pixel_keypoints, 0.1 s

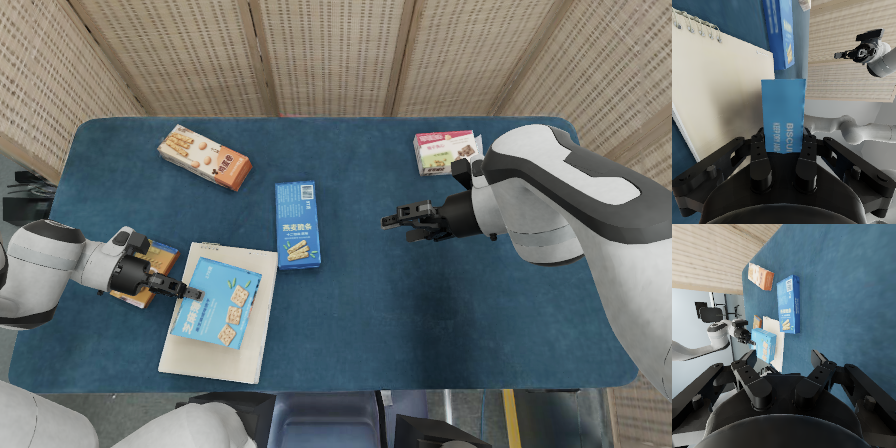R 116 12 698, -77 22 59, 63 28 72, 85. L -295 150 784, 90 36 24, 34 -25 -91, 45. Camera 873, 1 -35 -94

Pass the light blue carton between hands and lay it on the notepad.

R623487500547499503574519497 L306581512364606513363609512
